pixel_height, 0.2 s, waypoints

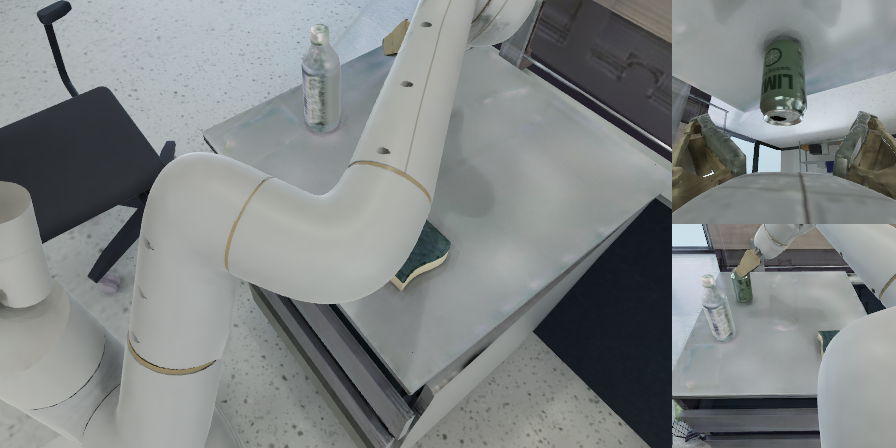R 154 519 713, -7 76 64, -99 1 -11, 120. Camera 669, 0 83 56, 100 0 0

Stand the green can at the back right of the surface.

R429046147500498500501
